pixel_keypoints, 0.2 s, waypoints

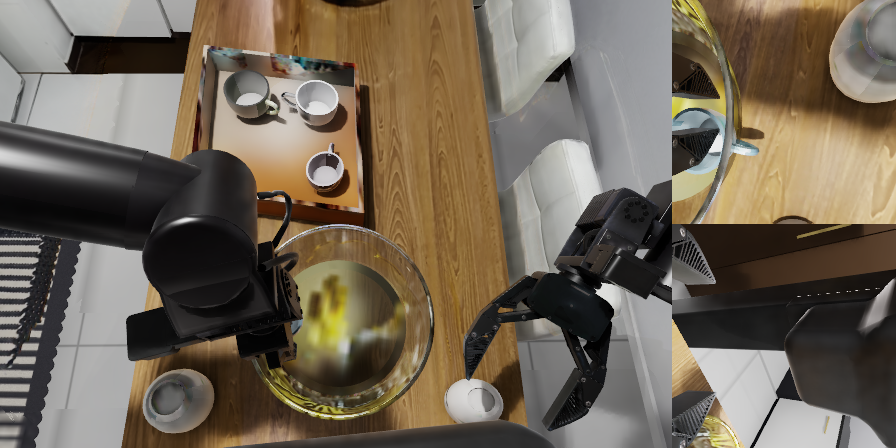R 187 206 530, -50 87 4, -85 -50 20, 92. L -72 155 657, 8 35 93, -22 -91 36, 27. Camera 714, 1 -38 -93

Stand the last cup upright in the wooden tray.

R723634487716818487621729489 L430644502446638503452693500
